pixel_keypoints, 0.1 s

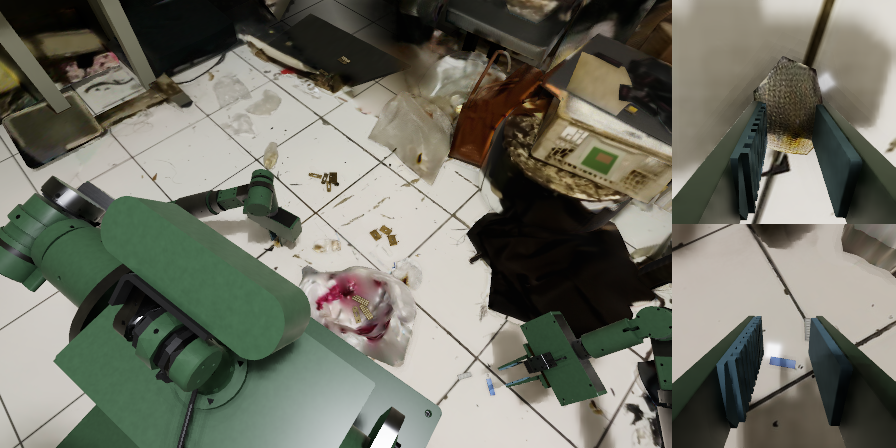R 365 317 787, -56 55 62, -25 -82 51, 28. L -168 44 1103, 0 52 85, 86 44 -27, 26. Camera 974, 0 -53 -85

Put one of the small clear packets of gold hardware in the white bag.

R725697500679745498666706502 L437488498449526500438518498
